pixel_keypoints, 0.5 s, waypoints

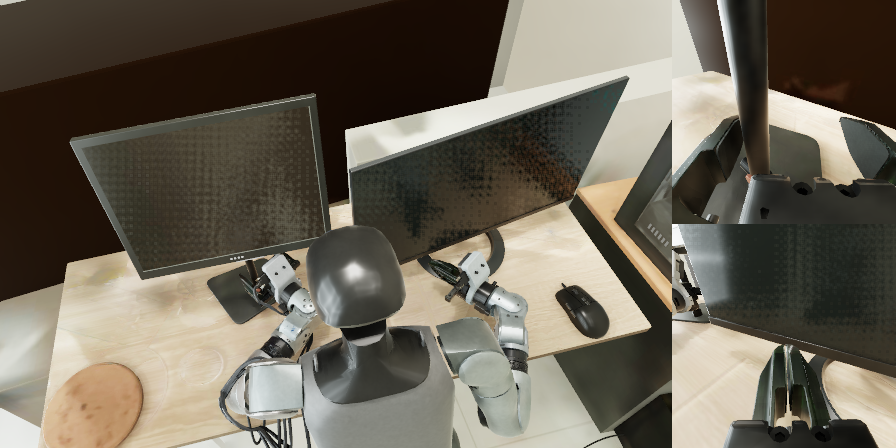R 203 84 980, -73 -46 51, 68 -60 43, 0. L -168 88 1031, -68 -50 54, 72 -58 38, 82. Camera 927, -7 -62 -78

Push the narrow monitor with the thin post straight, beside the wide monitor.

R649607500 L468578508453506501416547508
